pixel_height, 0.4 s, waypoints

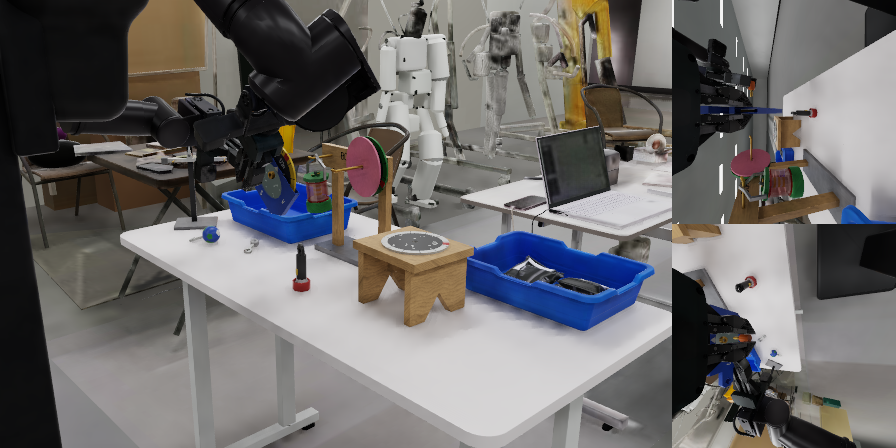R -178 307 1287, -28 73 62, -50 -66 56, 14. L -168 305 1390, 64 31 -70, 74 0 67, 12. Camera 540, 0 30 96, 100 1 0

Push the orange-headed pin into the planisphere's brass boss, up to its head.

R251176238501499500486 L257168235500500500488
